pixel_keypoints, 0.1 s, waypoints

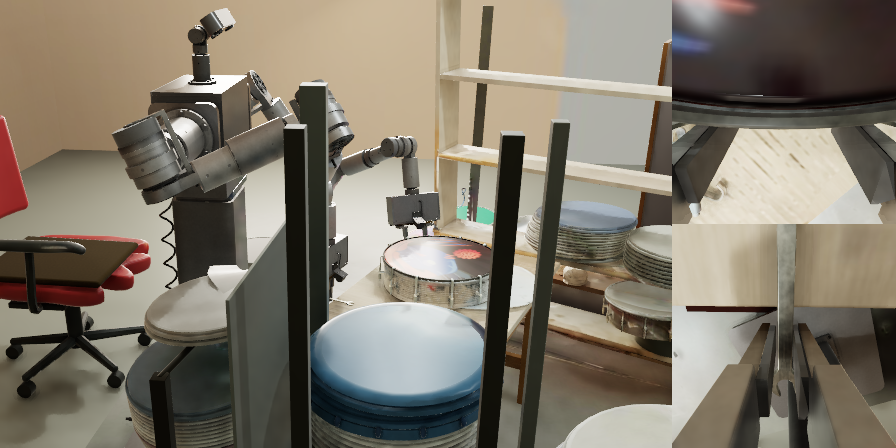R -22 197 1957, 1 94 34, -48 30 -82, 8. L 239 67 2173, 9 99 8, -96 11 -27, 49. Camera 861, 0 -94 -34

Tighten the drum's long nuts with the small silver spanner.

R491548499494606498490611502 L577474500564536498595530502
